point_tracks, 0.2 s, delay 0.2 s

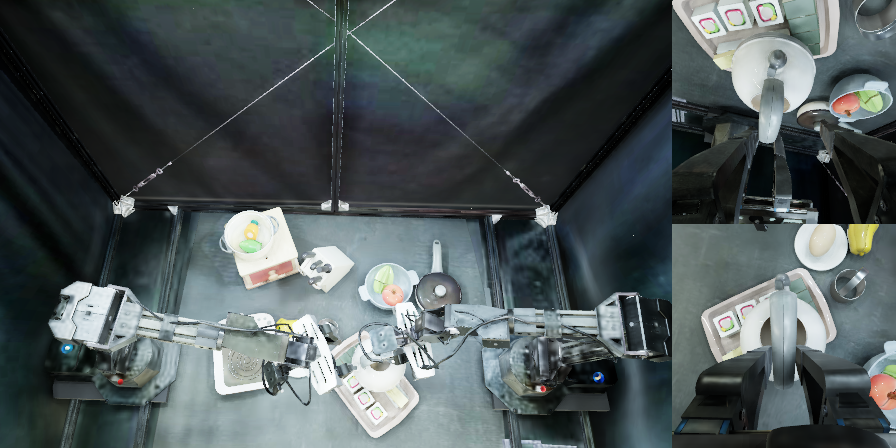R 116 278 1065, -45 48 75, -23 -88 42, 17. L 16 272 1029, 48 28 83, -39 -78 49, 49. Camera 1247, 2 -44 -90
0: (422.4, 336.0, 0.975)
1: (392.1, 361.8, 1.057)
2: (387.4, 344.9, 1.073)
10: (313.4, 350.7, 0.930)
11: (337.1, 340.0, 1.047)
12: (350.2, 370.2, 1.012)

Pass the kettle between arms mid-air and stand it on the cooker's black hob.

0: (418.8, 334.1, 0.967)
1: (385.9, 357.1, 1.049)
2: (383.1, 347.9, 1.058)
10: (318.0, 352.7, 0.923)
11: (344.7, 339.2, 1.036)
12: (355.2, 371.6, 1.005)
